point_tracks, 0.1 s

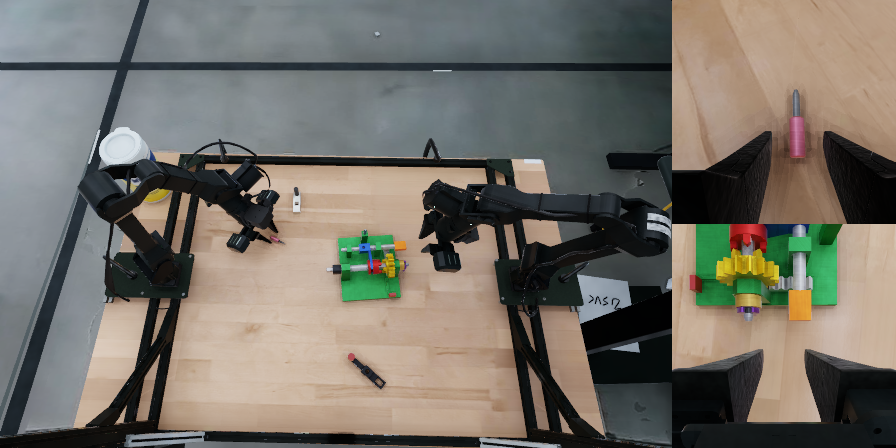R 218 49 983, -40 40 83, -7 -91 41, 33. L -179 31 1081, 55 57 61, -46 82 -36, 31. Camera 1021, 0 -41 -91
0: (454.3, 224.4, 0.884)
1: (425.0, 253.6, 0.972)
2: (421.6, 233.7, 0.994)
10: (240.4, 209.4, 1.008)
11: (266.1, 243.2, 1.072)
12: (275.7, 227.8, 1.090)

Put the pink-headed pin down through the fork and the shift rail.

0: (458.8, 225.6, 0.883)
1: (429.0, 254.7, 0.971)
2: (425.5, 234.7, 0.993)
10: (242.2, 211.2, 1.015)
11: (270.5, 239.9, 1.084)
12: (274.2, 233.9, 1.091)
